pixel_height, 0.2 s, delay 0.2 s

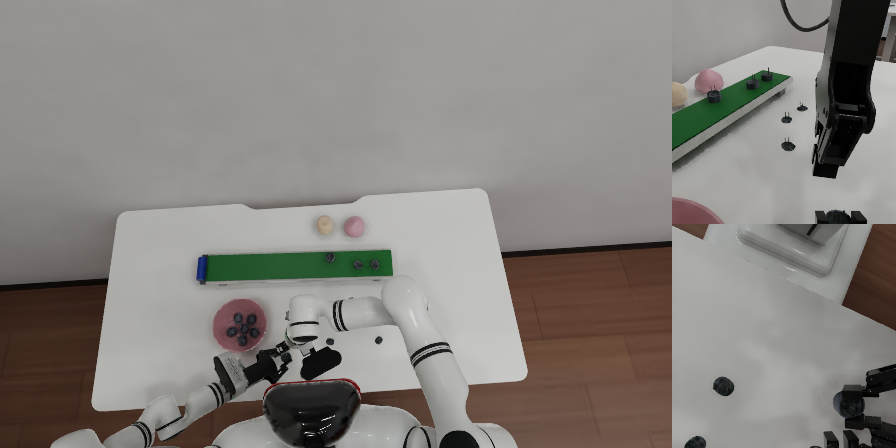R -129 1198 174, -18 98 1, -86 -15 -49, 9. L -153 1237 145, 71 53 47, 55 0 -84, 23. Camera 1296, -1 92 40, 100 1 0

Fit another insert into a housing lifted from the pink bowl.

R304352103504468498505 L290335077499492501494
